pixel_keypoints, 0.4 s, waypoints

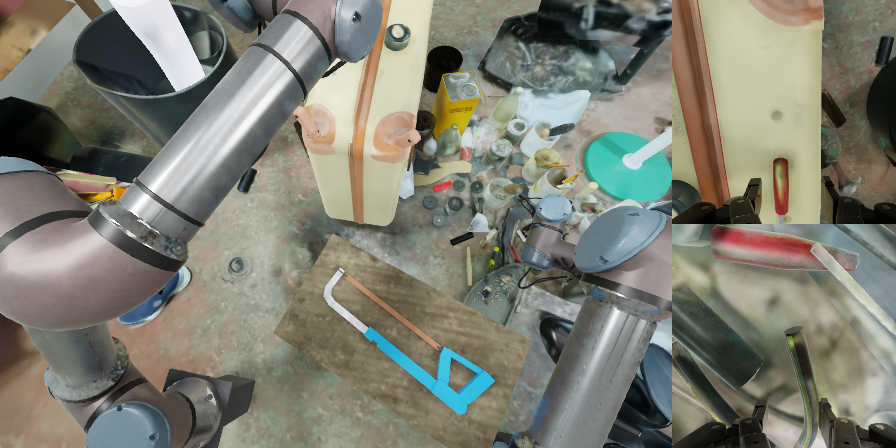R 711 36 1094, 49 25 84, -33 -83 44, 44. L -14 -394 660, 16 0 99, -97 -20 15, 50. Camera 1129, -8 -33 -94

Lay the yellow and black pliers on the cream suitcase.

R710504508713527510703507505 L397137358409202387447208384
